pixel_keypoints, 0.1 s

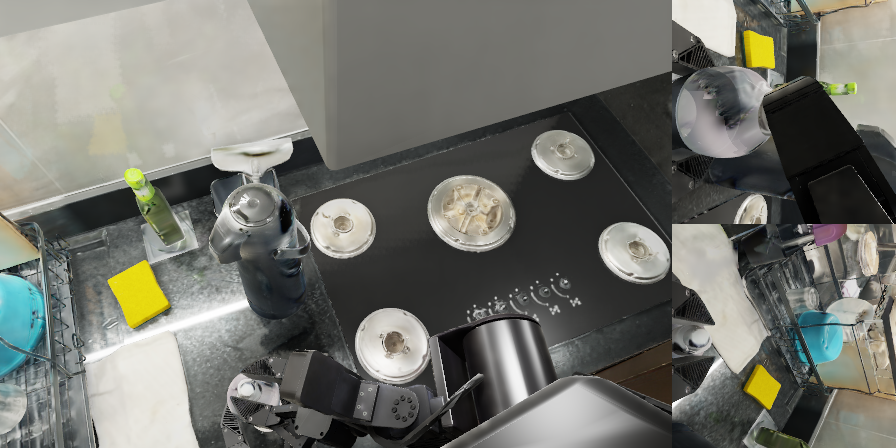R -112 209 613, -80 7 60, 27 -85 46, 28. L -118 247 703, -38 -59 71, 91 -35 20, 61. Camera 861, 0 -48 -88

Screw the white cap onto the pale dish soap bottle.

R485766501402790490423702511 L445863500459726505381778495
